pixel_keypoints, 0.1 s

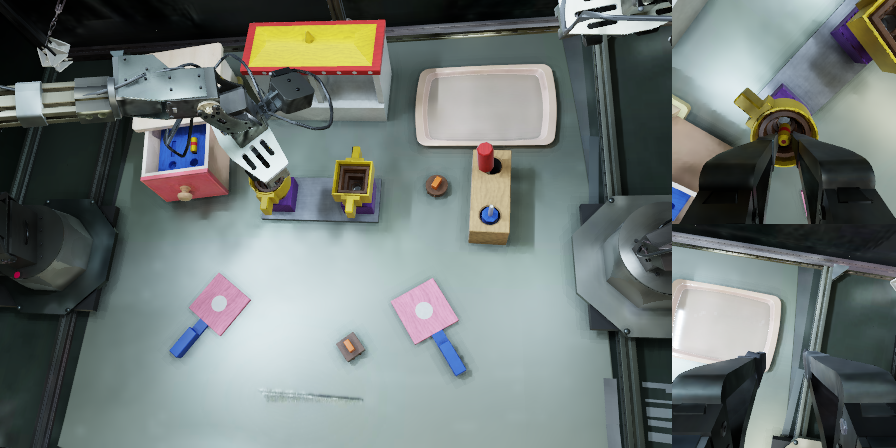R 331 -240 707, 13 -9 99, 98 -15 -14, 26. L -106 -79 858, 23 32 92, 61 69 -39, 10. Camera 854, -18 -34 -92

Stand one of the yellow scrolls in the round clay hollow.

R802171500746218499781208500 L404376516435436517428422512
